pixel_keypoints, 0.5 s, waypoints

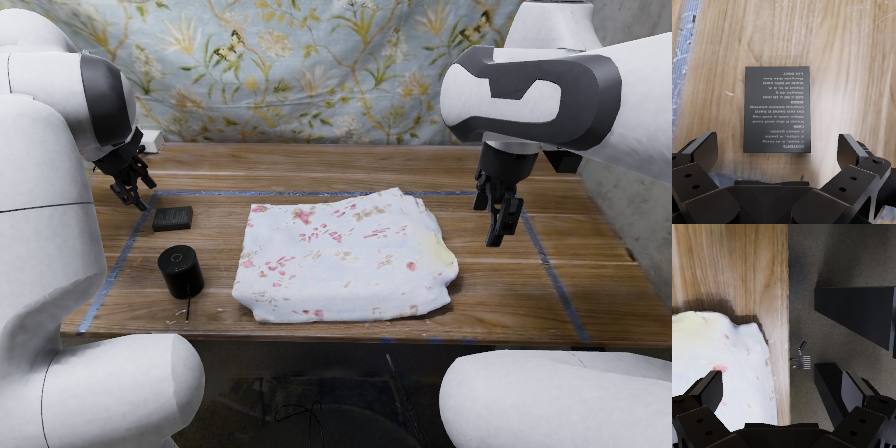R 245 0 683, -1 76 65, -4 65 -76, 85. L -470 -69 1052, 37 65 67, 12 68 -73, 85. Camera 766, 1 -73 -68

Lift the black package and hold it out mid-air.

L286424530315495529322455527
